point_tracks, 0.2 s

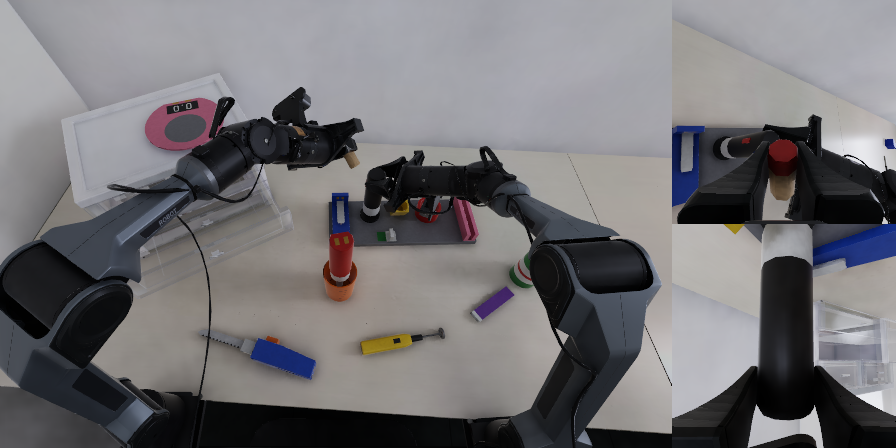R 89 -97 713, -77 -11 63, -48 74 -46, 41. L 18 -143 609, 60 -15 78, 73 -29 -62, 19. Camera 709, 1 -53 -85
0: (428.8, 180.5, 0.637)
1: (382.5, 170.0, 0.727)
2: (370.6, 189.0, 0.698)
10: (301.3, 145.0, 0.515)
11: (353.5, 142.8, 0.597)
12: (337.8, 151.8, 0.621)

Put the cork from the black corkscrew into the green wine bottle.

0: (427.6, 183.7, 0.646)
1: (378.1, 179.3, 0.726)
2: (374.2, 185.5, 0.717)
10: (301.3, 144.9, 0.515)
11: (349.6, 145.0, 0.603)
12: (341.5, 149.7, 0.615)
